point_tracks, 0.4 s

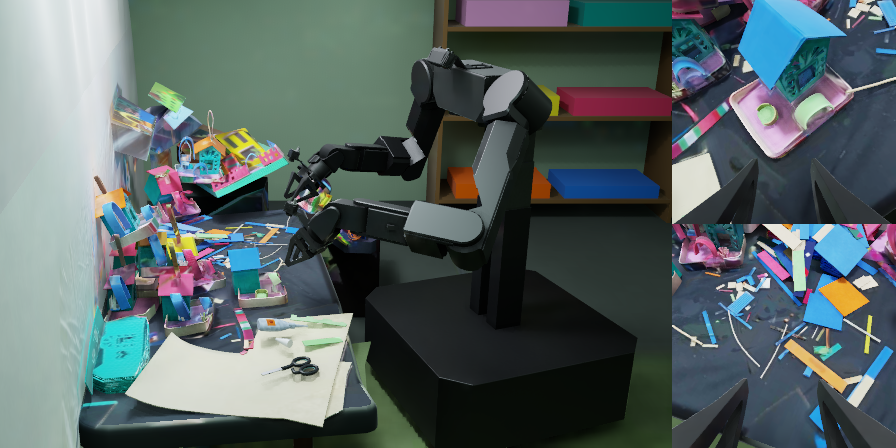R -129 -77 2188, -69 72 -8, -42 -31 85, 54. L -102 85 1820, -63 66 41, 40 -18 90, 40. Camera 810, 0 -94 -34
0: (320.3, 167.8, 2.197)
1: (296.1, 201.0, 2.156)
2: (286.8, 193.8, 2.219)
10: (324.6, 226.9, 1.771)
11: (298.9, 256.9, 1.847)
12: (287.6, 262.4, 1.793)

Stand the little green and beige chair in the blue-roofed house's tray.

10: (352.1, 212.6, 1.790)
11: (316.8, 238.2, 1.856)
12: (313.2, 247.5, 1.798)
